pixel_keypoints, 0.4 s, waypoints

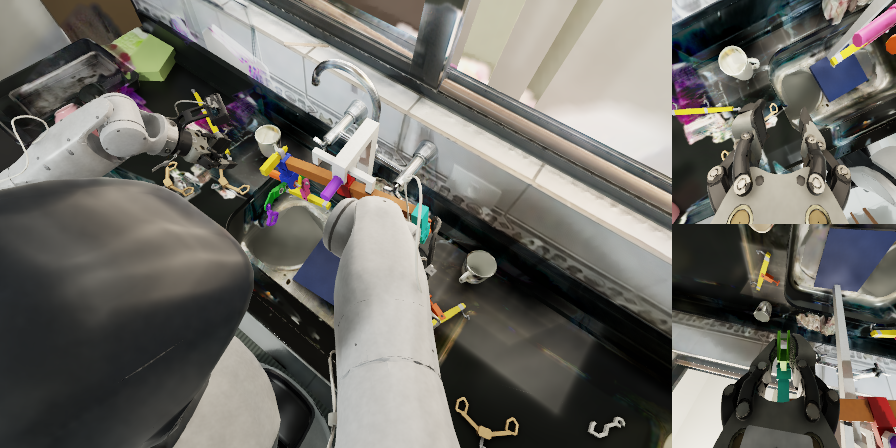R 113 85 677, 29 28 91, -83 -40 39, 17. L -258 -160 896, 58 9 81, 44 80 -41, 42. Camera 931, 0 -45 -89

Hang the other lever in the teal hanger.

R554541508571567511560560502 L347380500398416498389386502
